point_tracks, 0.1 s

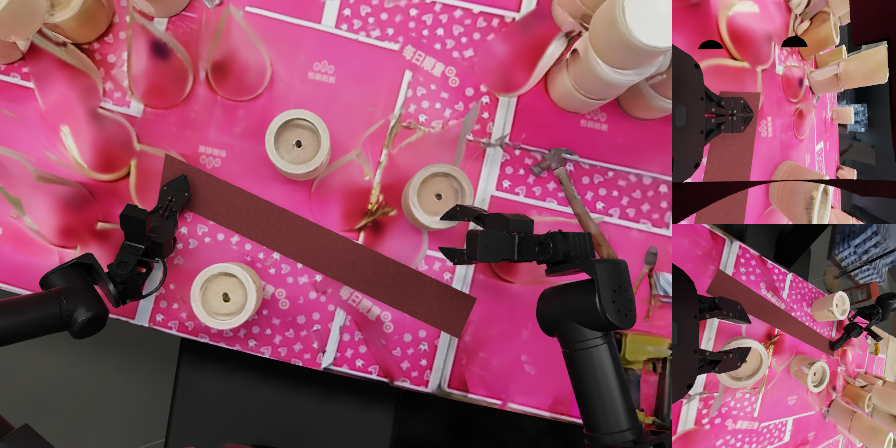R 202 18 1177, -52 -3 85, 4 -100 -1, 47. L -314 -83 1337, 22 -73 64, 96 28 -2, 0. Camera 1352, 0 -4 -100
0: (496.8, 237.3, 1.075)
1: (447.4, 252.4, 1.178)
2: (449.0, 215.4, 1.177)
10: (159.0, 226.5, 1.259)
11: (187.2, 184.8, 1.336)
12: (177.8, 182.1, 1.337)

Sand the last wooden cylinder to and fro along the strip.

0: (490.9, 226.7, 1.073)
1: (449.4, 247.0, 1.182)
2: (448.0, 209.4, 1.183)
10: (158.9, 228.4, 1.264)
11: (186.8, 187.5, 1.342)
12: (177.5, 184.8, 1.343)
